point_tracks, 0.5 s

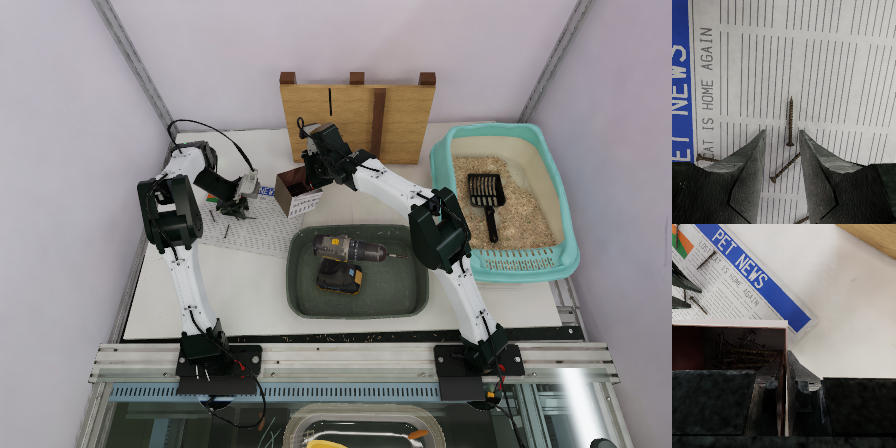R -76 -122 1038, -54 -11 84, 81 -35 47, 3. L -267 -37 1105, 63 46 63, -12 86 -50, 29. Camera 949, -3 -51 -86
0: (331.5, 180.5, 0.938)
1: (305.1, 181.0, 1.033)
2: (312.1, 178.6, 1.044)
10: (210.9, 190.6, 1.030)
11: (243.1, 218.5, 1.093)
12: (247.1, 204.6, 1.117)

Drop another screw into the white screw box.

0: (331.5, 180.4, 0.938)
1: (305.6, 180.9, 1.034)
2: (311.7, 178.7, 1.043)
10: (213.3, 195.9, 1.045)
11: (246.0, 219.6, 1.114)
12: (247.7, 214.0, 1.124)
